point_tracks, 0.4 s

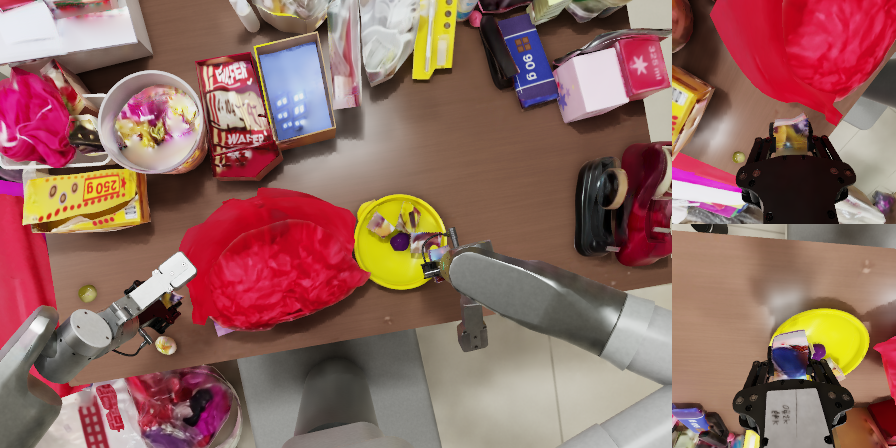R 187 71 1083, 0 4 100, -97 25 -1, 34. L -281 122 1013, 19 -13 97, 66 75 -3, 33. Camera 1175, 0 -4 -100
0: (455.9, 266.4, 0.963)
1: (457.0, 260.4, 1.084)
2: (427.5, 268.1, 1.083)
10: (127.3, 318.6, 0.896)
11: (176.2, 310.4, 1.012)
12: (154.9, 286.1, 1.014)

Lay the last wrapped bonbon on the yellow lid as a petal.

0: (421.7, 270.0, 0.979)
1: (417.7, 265.7, 1.099)
2: (407.0, 269.0, 1.098)
10: (160.2, 311.8, 0.871)
11: (199.3, 296.4, 0.987)
12: (191.3, 286.9, 0.988)
